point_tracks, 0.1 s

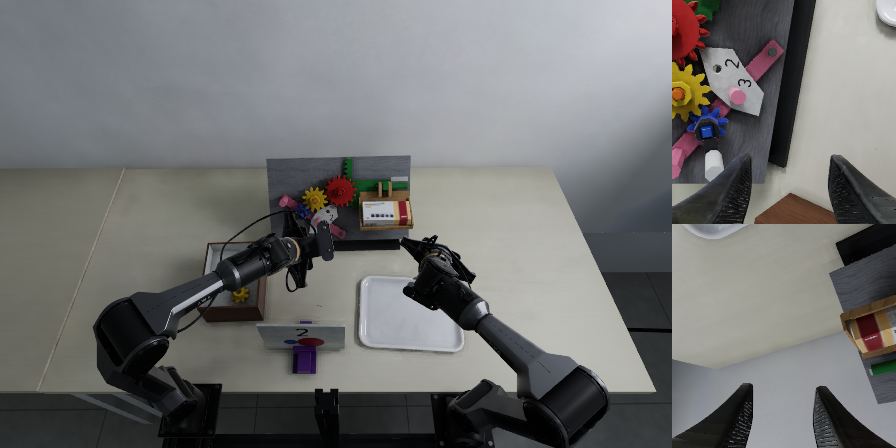R 225 60 922, 24 -18 95, -87 -48 13, 37. L -72 57 964, 21 0 98, 17 98 -4, 47. Camera 1030, -1 -56 -83
0: (436.4, 265.8, 0.808)
1: (448.5, 257.4, 0.918)
2: (425.4, 244.9, 0.926)
10: (288.4, 251.6, 0.847)
11: (307.6, 262.4, 0.963)
12: (302.8, 234.2, 0.966)

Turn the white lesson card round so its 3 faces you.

0: (436.4, 265.7, 0.808)
1: (448.6, 257.4, 0.918)
2: (425.3, 244.8, 0.926)
10: (283.7, 274.6, 0.803)
11: (303.2, 294.3, 0.910)
12: (301.0, 264.2, 0.925)
